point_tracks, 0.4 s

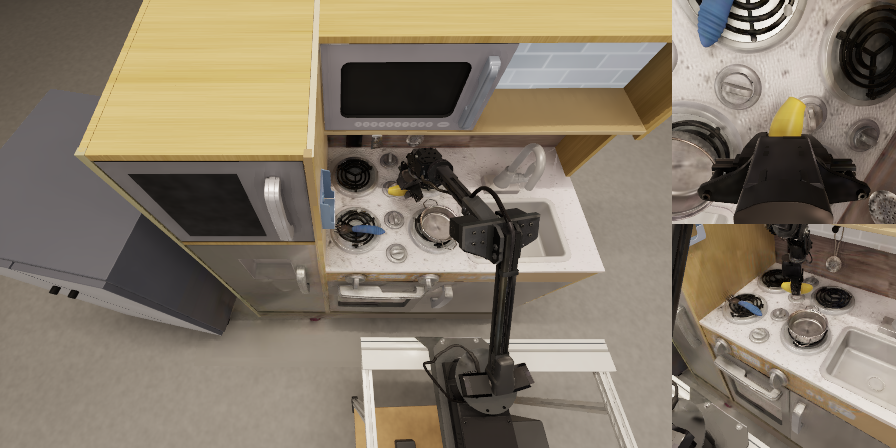R 177 -91 819, -8 28 96, -40 -89 23, 28. Camera 767, 0 -44 -90
0: (421.7, 166.6, 0.704)
1: (410.3, 196.3, 0.813)
2: (401.9, 180.0, 0.824)

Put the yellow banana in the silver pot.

0: (423.7, 160.5, 0.686)
1: (409.4, 185.7, 0.800)
2: (405.9, 178.7, 0.804)
